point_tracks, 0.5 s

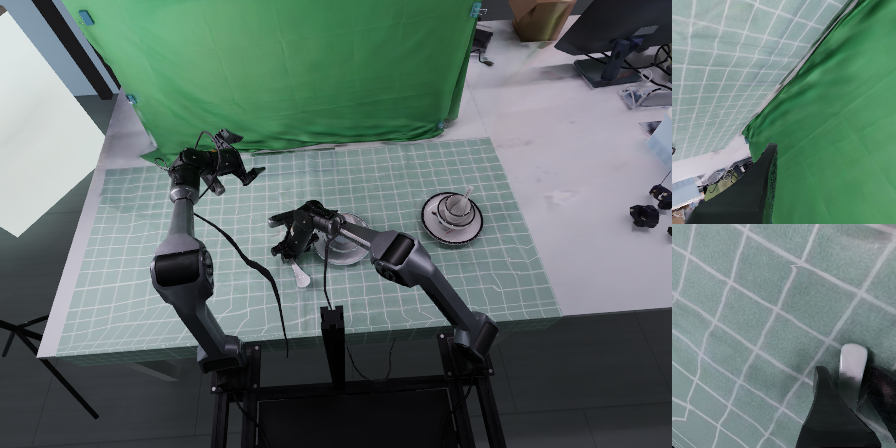R -136 94 1110, -32 55 77, 81 -27 52, 32. L -235 -186 1021, 43 -27 86, -58 -81 3, 98. Camera 1022, -2 -50 -86
0: (299.7, 234.5, 1.018)
1: (282.0, 258.9, 1.097)
2: (297.4, 253.4, 1.124)
10: (217.7, 161.1, 0.918)
11: (236.5, 137.7, 1.023)
12: (261.4, 172.9, 1.019)

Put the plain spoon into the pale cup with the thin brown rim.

0: (299.8, 236.5, 1.023)
1: (285.4, 260.2, 1.107)
2: (295.7, 256.5, 1.125)
10: (217.8, 161.2, 0.918)
11: (236.4, 137.6, 1.023)
12: (261.6, 173.1, 1.019)
